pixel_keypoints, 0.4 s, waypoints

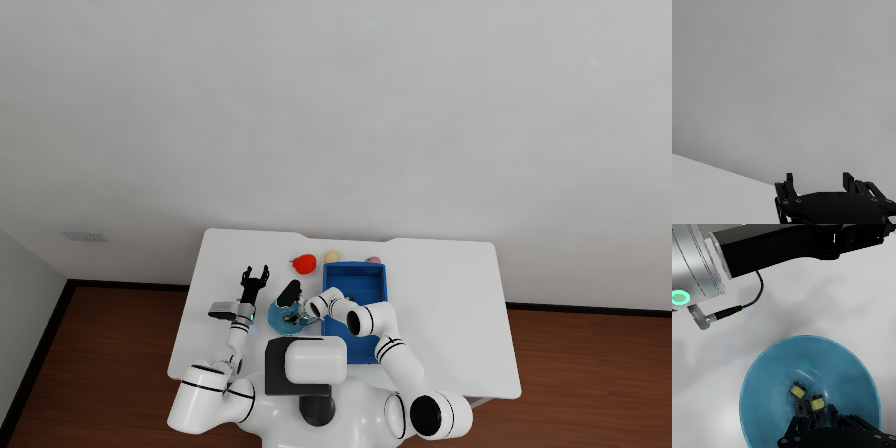R -143 320 1401, -34 31 89, 55 -70 45, 20. L -275 160 1391, 15 -80 58, 93 -9 -36, 62. Camera 1417, 1 -54 -84

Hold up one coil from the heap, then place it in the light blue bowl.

R473625482460637485466626481
